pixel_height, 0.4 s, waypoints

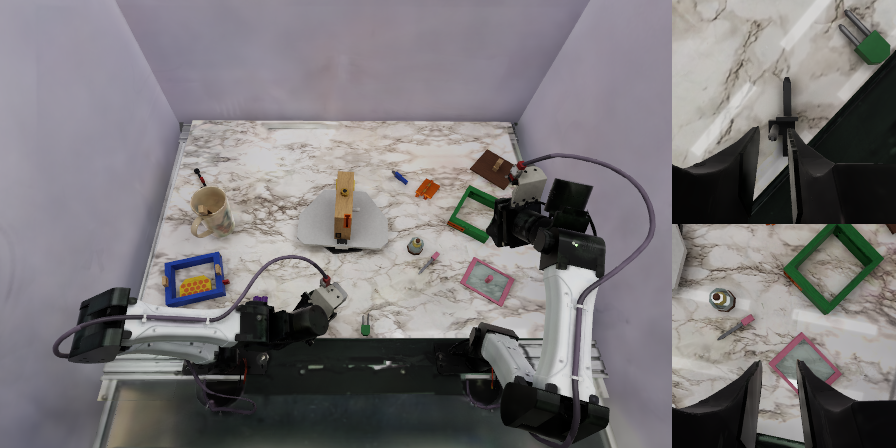R 361 712 400, -17 67 72, 97 -1 23, 29. L -33 902 247, 52 70 49, 68 1 -73, 22. Camera 951, 1 87 50, 100 -1 0

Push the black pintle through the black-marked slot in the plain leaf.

R497227240500500500501 L320319050500500499497
